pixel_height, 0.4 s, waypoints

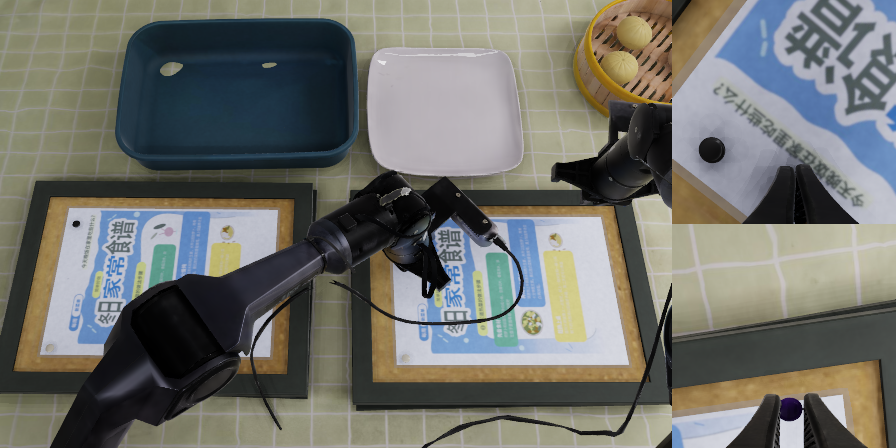R 346 787 402, 2 98 18, 99 1 -14, 9. L 102 823 329, 18 97 15, 62 1 -79, 0. Camera 866, 0 91 41, 100 0 0

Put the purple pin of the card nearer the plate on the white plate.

R510117074514476500491 L409259035498500502500
